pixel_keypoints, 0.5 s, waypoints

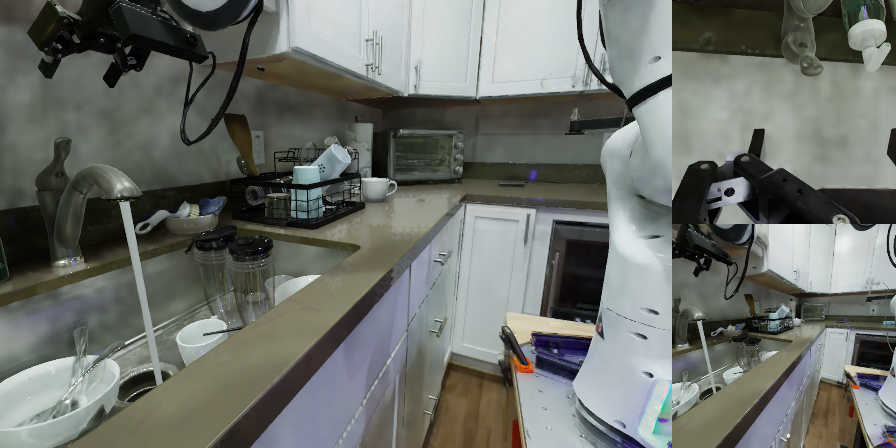R -392 -220 529, -71 57 41, -35 22 -91, 88. Camera 222, 0 -97 -23

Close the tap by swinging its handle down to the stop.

R278193502274295498206279506
